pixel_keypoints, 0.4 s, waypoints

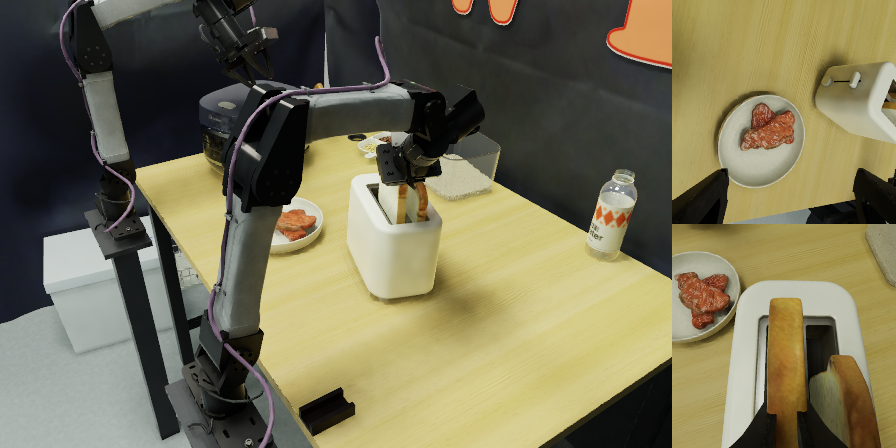R 107 -90 1001, -17 18 97, 97 -14 20, 8. L -167 -320 1222, 56 78 30, 61 -14 -78, 66. Camera 697, 0 -84 -54

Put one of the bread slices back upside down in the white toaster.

R564359463541389470553386468 L409216488454270472433301463
